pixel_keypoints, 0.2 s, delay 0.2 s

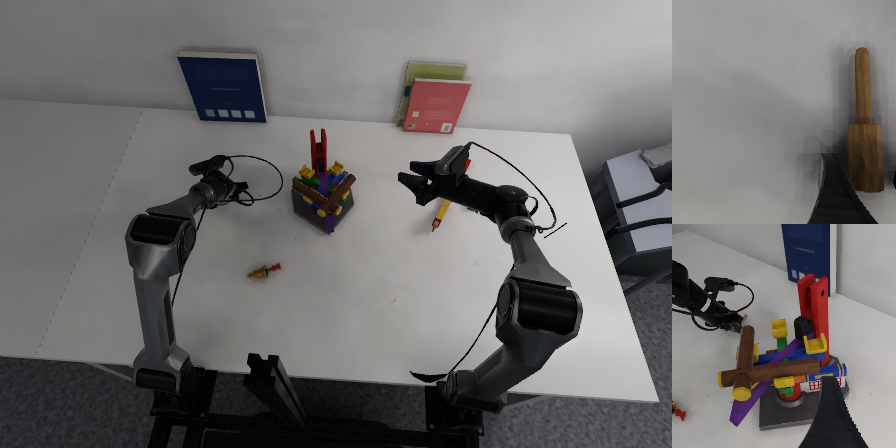R 161 -114 876, -77 -36 53, 63 -59 51, 42. L -320 -76 1120, -24 6 97, 90 -35 24, 36. Camera 948, 2 -51 -86

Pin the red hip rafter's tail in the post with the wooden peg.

R623448500564435498581411502 L384451500395455499380463502
